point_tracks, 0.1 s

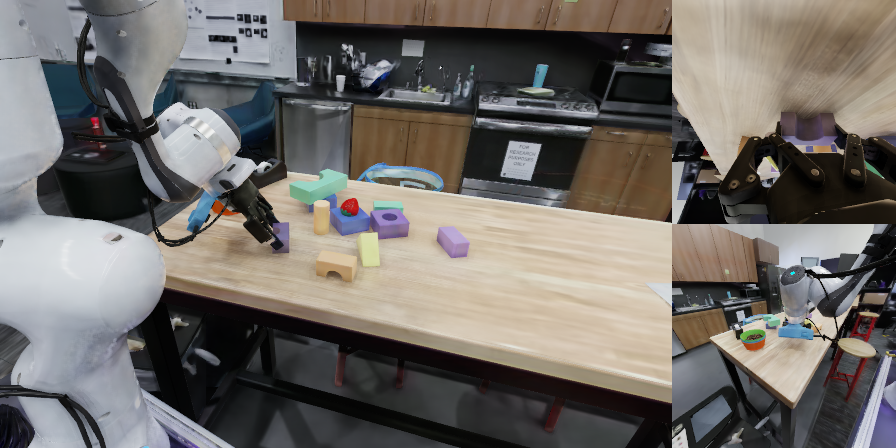R -129 31 870, 56 69 47, -12 -49 86, 74. Camera 478, 2 -87 -49
0: (243.9, 199.6, 0.814)
1: (279.0, 248.8, 0.829)
2: (279.3, 227.3, 0.910)

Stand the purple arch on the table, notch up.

0: (245.1, 201.1, 0.816)
1: (279.8, 245.5, 0.849)
2: (280.1, 233.1, 0.895)
